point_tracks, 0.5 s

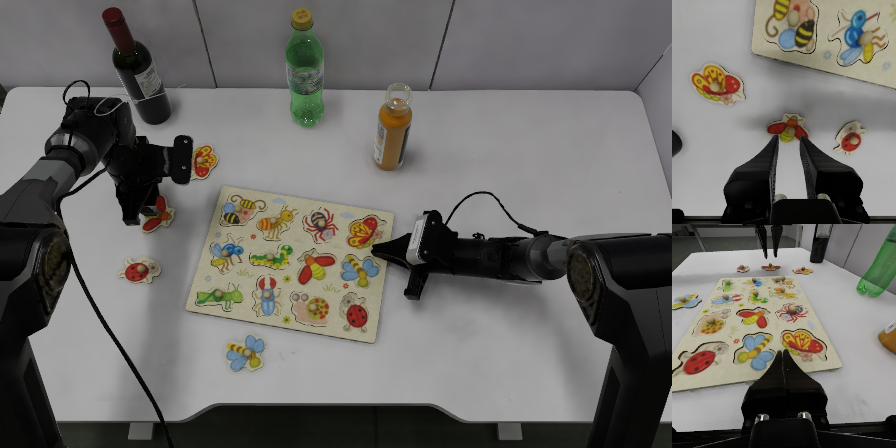R 72 44 901, -85 -3 52, 28 -86 42, 0. L -299 -37 905, -1 43 90, 4 90 -43, 27. Camera 847, 1 -43 -90
0: (452.9, 255.5, 0.839)
1: (379.5, 256.8, 0.897)
2: (382.6, 245.8, 0.905)
10: (126.9, 161.7, 0.797)
11: (149.4, 214.1, 0.895)
12: (152.2, 188.6, 0.915)

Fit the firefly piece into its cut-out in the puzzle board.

0: (453.2, 257.6, 0.842)
1: (380.8, 260.1, 0.902)
2: (383.9, 249.2, 0.911)
10: (133.1, 174.0, 0.818)
11: (154.6, 224.3, 0.916)
12: (156.8, 198.9, 0.936)
